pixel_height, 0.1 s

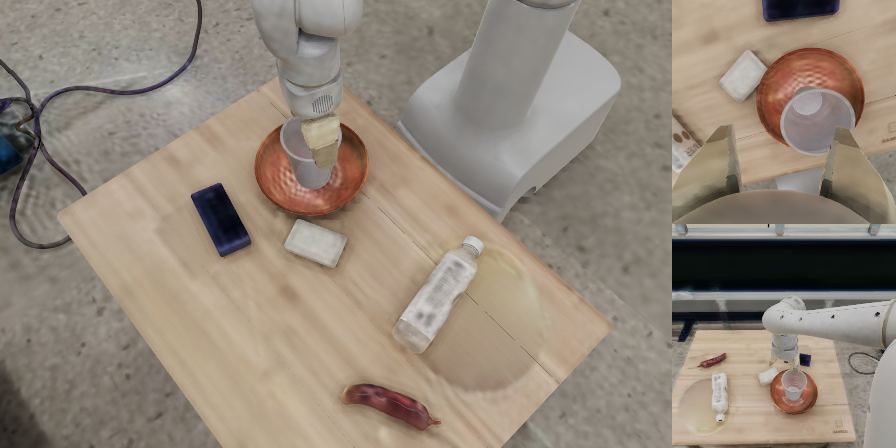R -33 692 501, 0 100 -2, -40 2 92, 97. Camera 888, 0 89 45, 100 0 0

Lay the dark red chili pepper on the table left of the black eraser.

R322172185499528501481
